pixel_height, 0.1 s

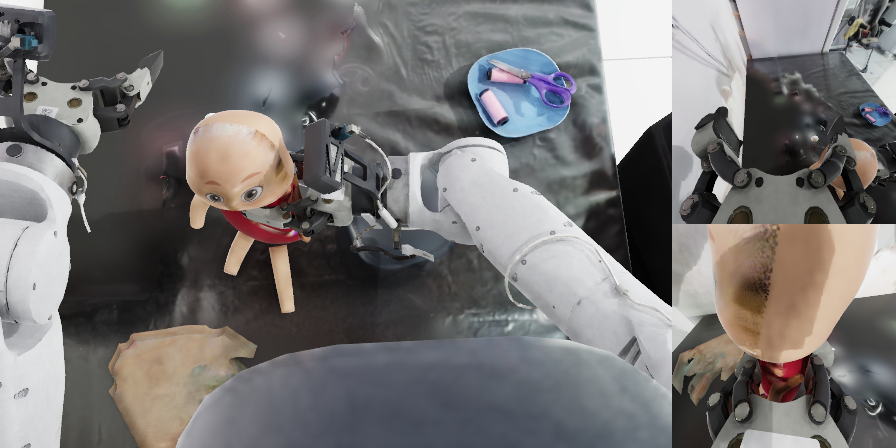R -93 858 335, -100 8 4, 5 8 100, 52. L -228 670 405, 14 27 95, 99 -1 -14, 121. Camera 986, 0 95 32, 100 0 0

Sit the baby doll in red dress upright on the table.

R254192122500500499460
